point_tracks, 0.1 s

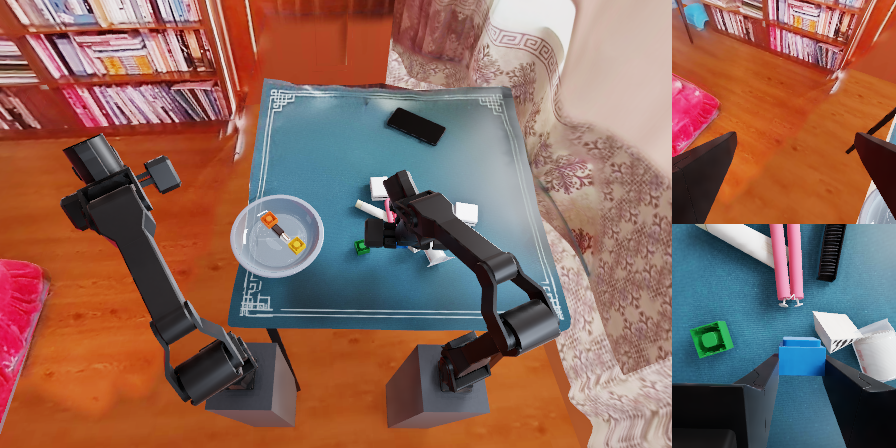R 156 42 949, 0 24 97, 100 4 -1, 28. L -404 -71 770, -44 -23 87, 84 -46 30, 86. Camera 920, 1 -50 -87
0: (411.4, 229.9, 0.833)
1: (391.7, 241.1, 0.949)
2: (412.1, 242.0, 0.949)
10: (123.7, 197.3, 0.665)
11: (152.1, 175.0, 0.785)
12: (97.2, 199.0, 0.754)

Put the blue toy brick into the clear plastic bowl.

0: (396.5, 225.1, 0.811)
1: (378.5, 237.3, 0.927)
2: (396.9, 237.1, 0.928)
10: (123.8, 197.4, 0.665)
11: (152.2, 175.1, 0.786)
12: (97.3, 199.1, 0.754)
